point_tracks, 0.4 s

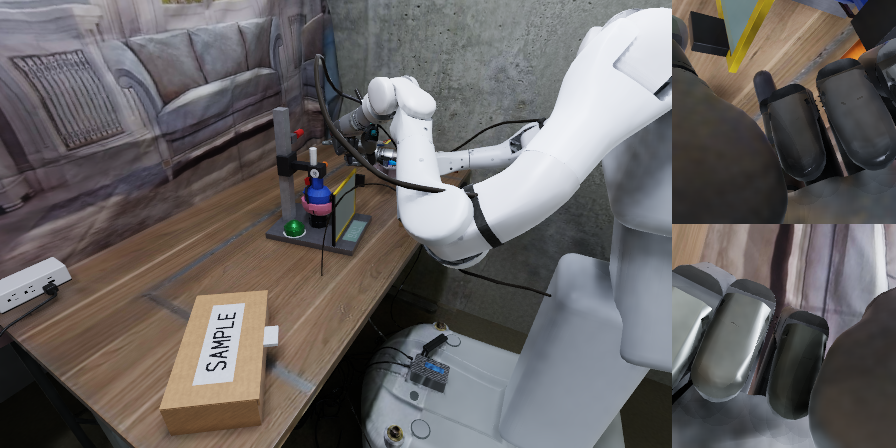R -5 -256 1130, -83 12 -55, 56 3 -83, 94, tips -56 -109 234, -58 -224 233, -13 -140 136, 7 -140 130, 21 -146 122. L 61 -162 939, 3 84 53, -75 -33 57, 52, tips -64 141 221, -66 204 221, -25 149 130, -6 151 126, 10 156 118. Camera 546, 0 -86 -51
0: (363.3, 145.7, 1.196)
1: (325.2, 148.1, 1.177)
2: (344.6, 142.7, 1.083)
3: (-0.056, -0.109, 0.234)
4: (-0.058, -0.224, 0.233)
5: (-0.013, -0.140, 0.136)
6: (0.007, -0.140, 0.130)
7: (0.021, -0.146, 0.122)
10: (358.9, 119.9, 0.875)
11: (348.5, 161.3, 0.959)
12: (369.3, 167.5, 0.918)
13: (-0.064, 0.141, 0.221)
14: (-0.066, 0.204, 0.221)
15: (-0.025, 0.149, 0.130)
16: (-0.006, 0.151, 0.126)
17: (0.010, 0.156, 0.118)

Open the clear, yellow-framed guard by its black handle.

10: (362.1, 118.2, 0.892)
11: (350.7, 160.1, 0.971)
12: (371.5, 165.6, 0.931)
13: (-0.065, 0.140, 0.221)
